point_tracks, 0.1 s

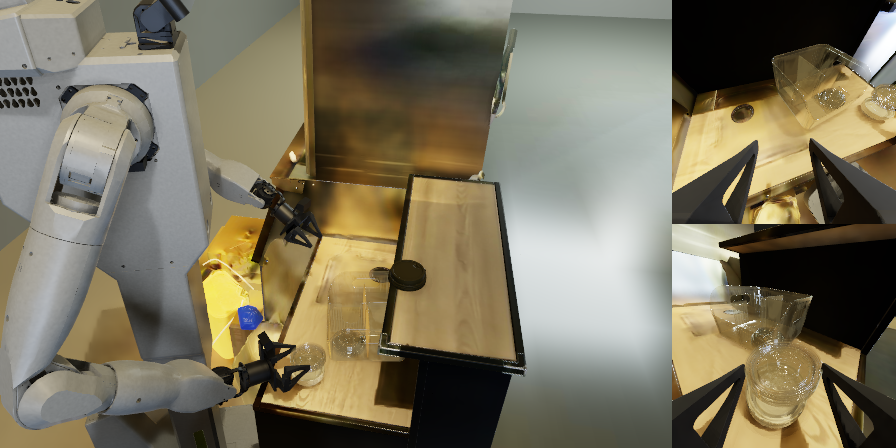R -97 352 1349, 88 -20 43, 47 40 -79, 88. L -69 49 1612, 75 66 -7, -50 49 -71, 60. Camera 1135, 0 -83 -56
0: (255.3, 373.2, 1.298)
1: (290.5, 346.3, 1.391)
2: (307.6, 371.2, 1.306)
10: (285.4, 214.3, 1.620)
11: (307.0, 246.3, 1.583)
12: (320.6, 233.1, 1.640)

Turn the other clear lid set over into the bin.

0: (254.1, 365.9, 1.285)
1: (290.6, 342.7, 1.380)
2: (306.5, 360.9, 1.290)
10: (285.4, 214.3, 1.620)
11: (307.0, 246.3, 1.583)
12: (320.6, 233.0, 1.640)
